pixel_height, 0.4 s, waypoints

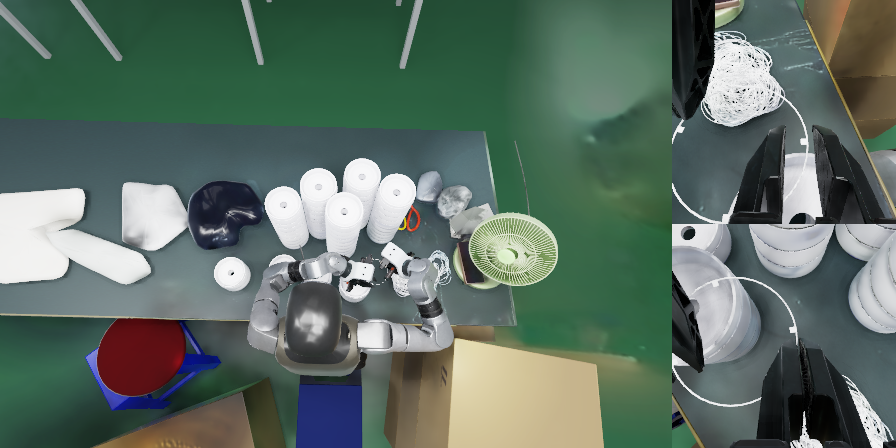R 167 1006 241, -49 80 34, 59 2 81, 1. L 131 1009 176, 78 58 -25, -29 -2 -96, 16. Camera 1155, 1 94 35, 100 -1 0

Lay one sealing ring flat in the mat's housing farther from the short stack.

R385262149501501499499 L374284141500500501484
